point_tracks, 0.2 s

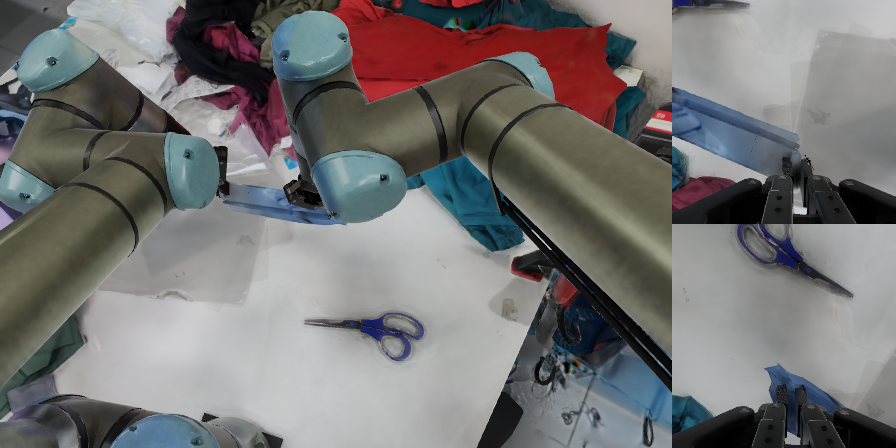R -6 -27 699, 5 45 89, -93 34 -12, 9. L -192 -61 752, 36 37 86, -93 21 30, 9. Camera 756, -15 -48 -86
0: (327.1, 161.7, 0.592)
1: (341.0, 203.1, 0.701)
2: (323.7, 209.4, 0.697)
10: (170.8, 150.3, 0.649)
11: (212.3, 189.0, 0.756)
12: (227.2, 184.9, 0.747)

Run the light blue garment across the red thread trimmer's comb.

0: (319.1, 159.6, 0.603)
1: (331.0, 202.2, 0.711)
2: (318.8, 206.6, 0.708)
10: (164.5, 150.4, 0.658)
11: (208.7, 188.1, 0.763)
12: (218.8, 185.1, 0.757)
